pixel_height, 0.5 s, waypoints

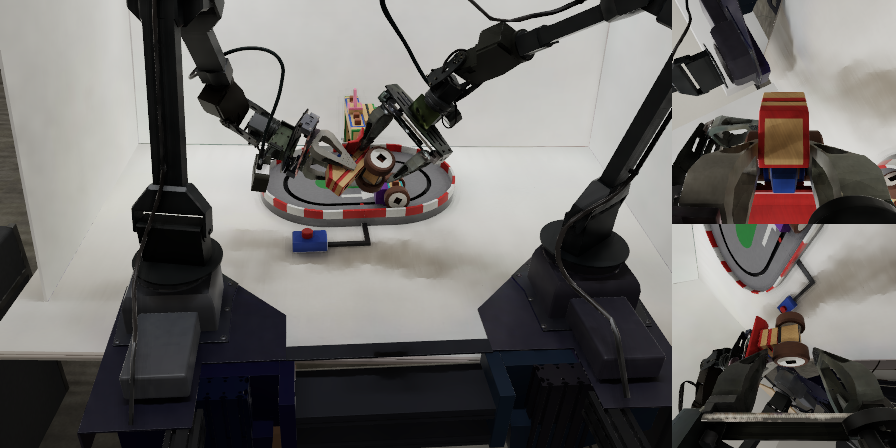R 79 492 960, -60 80 10, 60 52 -61, 66. L 18 516 962, 89 39 -25, -23 85 48, 31. Camera 713, 0 55 84, 100 0 0

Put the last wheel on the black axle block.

R403132261500500501501 L346170197500499500469
